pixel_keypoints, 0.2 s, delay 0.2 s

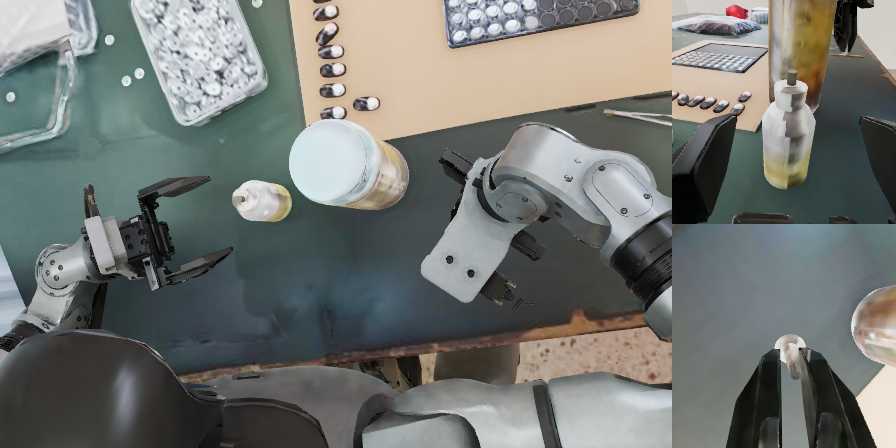R 123 -1 683, -13 23 96, -82 -57 2, 8. L -128 -6 742, 92 -32 -21, 31 95 -11, 72. Camera 767, -27 -1 -96

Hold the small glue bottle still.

R649425425586526419567512414 L277545500388551500365432500
